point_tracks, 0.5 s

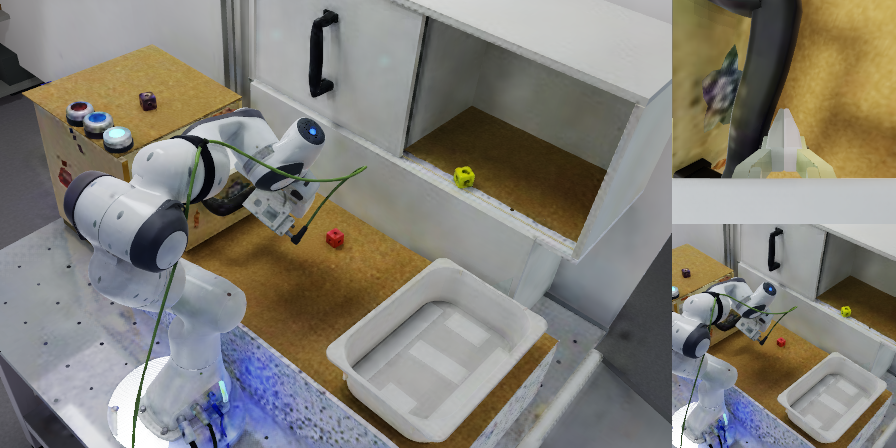R -191 -45 1678, -42 44 80, 78 62 7, 0. Camera 1186, 6 -75 -65
0: (275.2, 181.7, 1.583)
1: (255.0, 203.0, 1.678)
2: (261.4, 208.1, 1.679)

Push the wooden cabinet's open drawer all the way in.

0: (250.9, 165.9, 1.620)
1: (232.3, 186.8, 1.716)
2: (238.5, 191.9, 1.717)
